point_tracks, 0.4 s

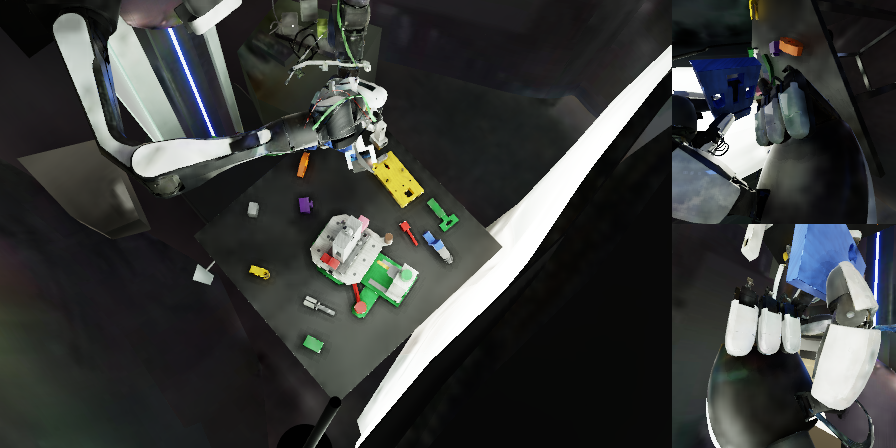R 4 -188 1196, -58 13 81, -53 69 -49, 13, tips 38 92 67, 39 54 72, 22 74 5, 36 74 -9, 47 74 -25. L -29 -202 1229, -3 80 -60, 3 60 80, 77, tips 42 -124 77, 40 -22 82, 28 -73 16, 41 -70 3, 56 -67 -11. Camera 1244, 0 -27 -96
0: (375.8, 114.7, 1.100)
1: (342.4, 126.2, 1.204)
2: (333.9, 136.1, 1.188)
3: (0.038, 0.092, 0.067)
4: (0.039, 0.054, 0.072)
5: (0.022, 0.074, 0.005)
6: (0.036, 0.074, -0.009)
7: (0.047, 0.074, -0.025)
10: (324.4, 88.2, 1.301)
11: (323.3, 143.0, 1.268)
12: (321.0, 109.0, 1.190)
13: (0.042, -0.124, 0.077)
14: (0.040, -0.022, 0.082)
15: (0.028, -0.073, 0.016)
16: (0.041, -0.070, 0.003)
17: (0.056, -0.067, -0.011)

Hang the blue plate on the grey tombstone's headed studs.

0: (375.7, 114.3, 1.099)
1: (340.7, 127.4, 1.200)
2: (335.4, 133.5, 1.191)
10: (324.5, 88.5, 1.302)
11: (322.6, 133.0, 1.244)
12: (321.7, 121.2, 1.217)
13: (0.043, -0.114, 0.077)
14: (0.041, -0.029, 0.081)
